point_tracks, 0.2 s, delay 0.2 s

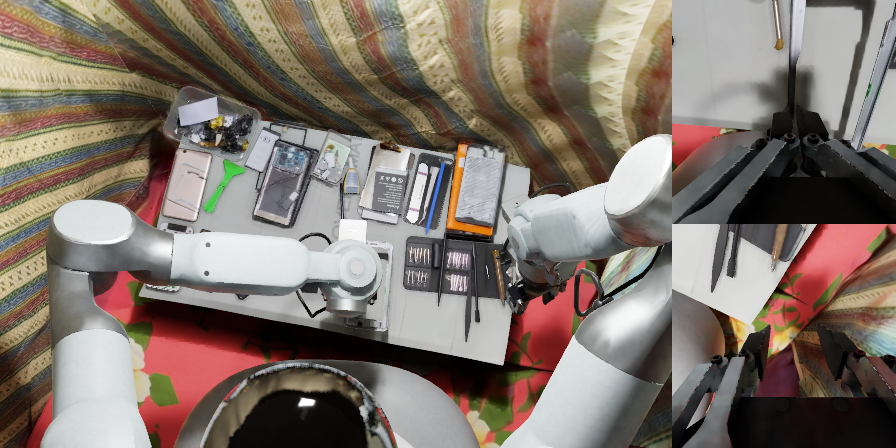R 338 143 1261, 17 46 87, 92 -40 4, 44. L 24 134 1326, 1 23 97, 100 9 -3, 6. Camera 1369, -1 -23 -97
0: (537.2, 279.4, 1.157)
1: (515.2, 314.3, 1.260)
2: (548.9, 299.4, 1.263)
10: (349.5, 288.4, 1.209)
11: (356.5, 298.6, 1.326)
12: (341.9, 297.4, 1.327)

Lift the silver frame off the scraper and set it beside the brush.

0: (537.3, 279.4, 1.157)
1: (515.0, 314.4, 1.260)
2: (549.2, 299.3, 1.263)
10: (351.8, 293.1, 1.237)
11: (356.7, 302.9, 1.353)
12: (346.0, 301.5, 1.354)
